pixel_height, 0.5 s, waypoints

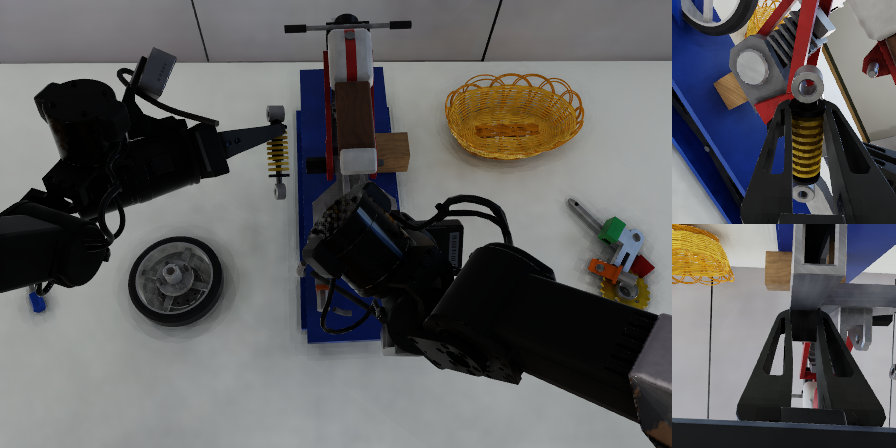R 57 547 278, -4 66 75, -100 0 -5, 16. L -69 513 362, 87 19 46, 41 -79 -45, 21. Camera 684, 0 89 45, 100 0 0

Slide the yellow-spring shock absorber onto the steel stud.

R392221136500500500484 L294134184502509484479
